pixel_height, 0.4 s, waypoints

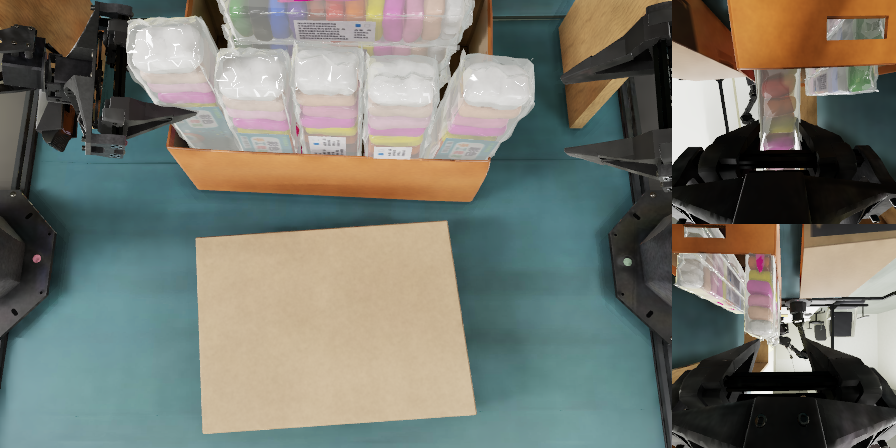R 210 487 236, -84 54 6, -6 2 -100, 64. L -167 577 306, 92 39 5, -2 -7 100, 39. Camera 795, -1 96 27, 100 1 0

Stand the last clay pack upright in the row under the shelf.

R578113308500500500501 L190100205494500502461
